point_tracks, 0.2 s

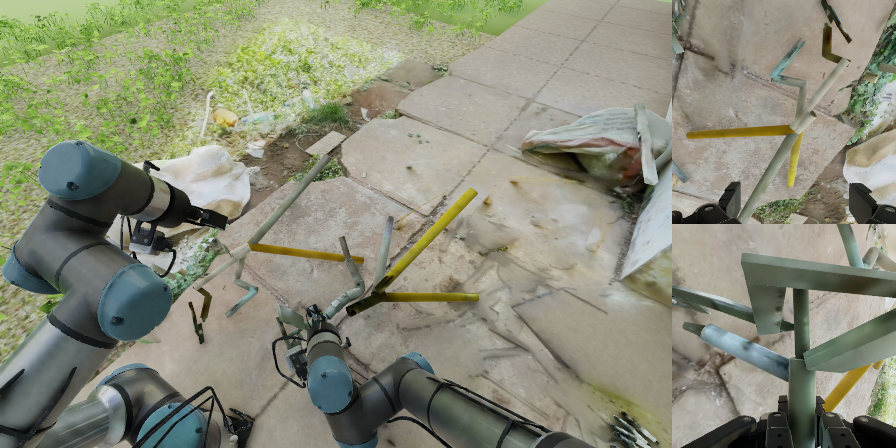R -42 249 822, -10 -8 99, -40 -91 -12, 21. L -287 -5 681, 11 20 97, -97 -18 15, 88. Camera 945, 0 -65 -76
0: (323.2, 337.7, 0.703)
1: (323.5, 324.2, 0.825)
2: (317.2, 310.8, 0.820)
10: (171.0, 208.0, 0.565)
11: (183.6, 217.4, 0.689)
12: (227.9, 226.3, 0.673)

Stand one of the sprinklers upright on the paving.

0: (329.0, 327.3, 0.682)
1: (325.3, 312.5, 0.802)
2: (322.4, 305.5, 0.800)
